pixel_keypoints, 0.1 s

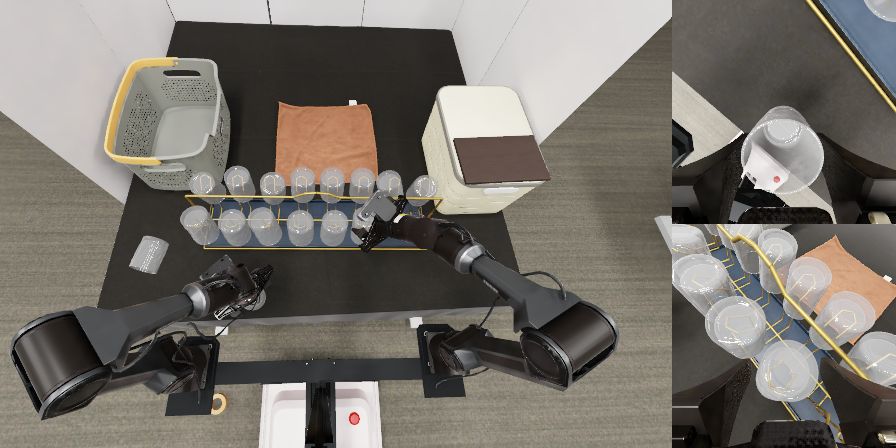R 77 -13 761, -48 -13 87, 63 -74 24, 77. L -224 177 765, -18 29 94, 69 -64 33, 67. Camera 850, 4 -40 -92

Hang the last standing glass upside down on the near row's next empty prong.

R562502484518518484544472490 L406594476424584478400617483
